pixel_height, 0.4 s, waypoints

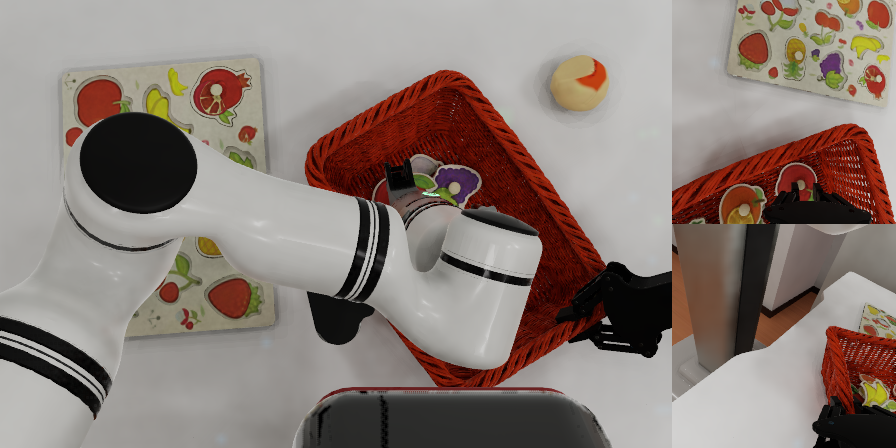R 214 771 34, -72 67 -19, -50 -31 81, 14. L 50 791 156, -4 95 32, -17 -32 93, 20. Camera 851, -2 99 17, 100 2 0

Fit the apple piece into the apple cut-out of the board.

R575323080500500500496 L396202038500500500499
